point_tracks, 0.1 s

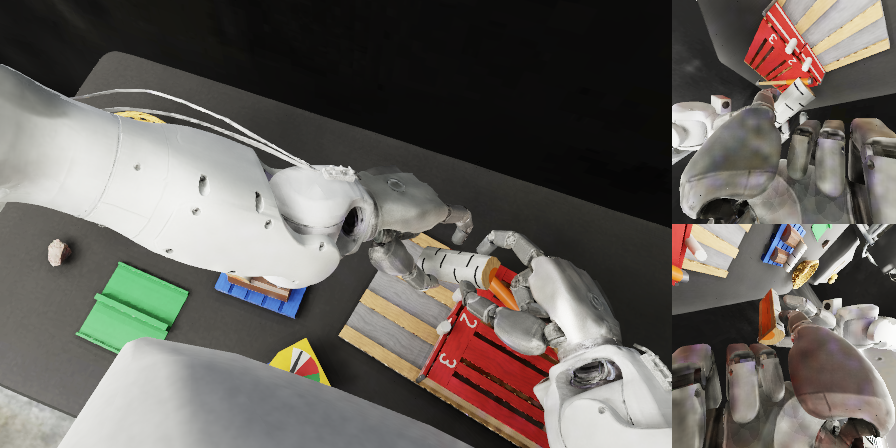R 163 56 647, -62 -13 77, -53 79 -30, 34, tips -45 -76 195, -44 -121 195, -21 -78 98, -2 -81 93, 17 -87 81. L 125 41 673, 39 57 72, 52 -79 33, 53, tips -51 68 198, -49 131 197, -19 78 100, 0 81 94, 19 84 83. Camera 842, 0 -36 -93
0: (574.6, 295.8, 0.555)
1: (486.6, 253.5, 0.655)
2: (465.5, 291.2, 0.639)
3: (-0.045, -0.076, 0.195)
4: (-0.044, -0.121, 0.195)
5: (-0.021, -0.078, 0.098)
6: (-0.002, -0.081, 0.093)
7: (0.017, -0.087, 0.081)
10: (409.1, 198.9, 0.587)
11: (452.5, 234.2, 0.685)
12: (424.6, 283.1, 0.661)
13: (-0.051, 0.068, 0.198)
14: (-0.049, 0.131, 0.197)
15: (-0.019, 0.078, 0.100)
16: (0.000, 0.081, 0.094)
17: (0.019, 0.084, 0.083)

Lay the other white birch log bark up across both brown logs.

0: (574.5, 295.7, 0.555)
1: (483.4, 258.8, 0.653)
2: (468.5, 285.5, 0.641)
3: (-0.046, -0.075, 0.195)
4: (-0.044, -0.120, 0.195)
10: (409.7, 200.1, 0.590)
11: (453.5, 234.0, 0.689)
12: (424.9, 284.2, 0.664)
13: (-0.051, 0.069, 0.198)
14: (-0.049, 0.130, 0.197)
